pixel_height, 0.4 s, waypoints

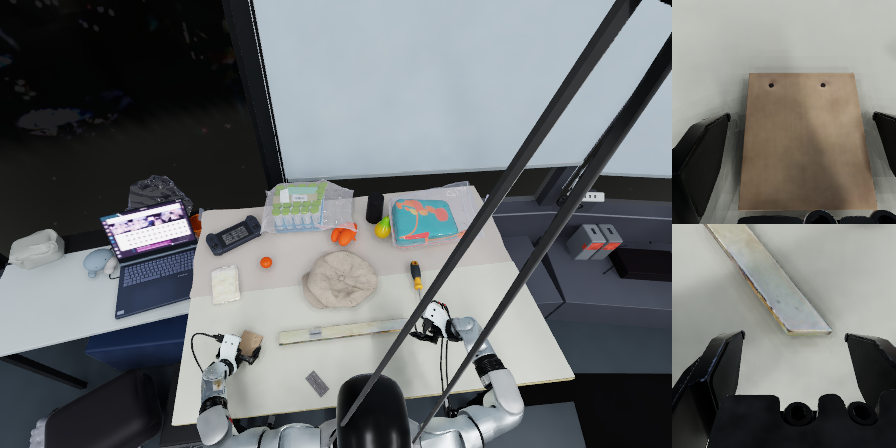R 229 953 381, -66 67 34, 47 1 88, 59. L -298 1019 348, 27 58 77, 95 -1 -32, 80. Camera 1034, -1 77 63, 100 2 0

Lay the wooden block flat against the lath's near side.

R416325081500500500501 L247346007498500500474
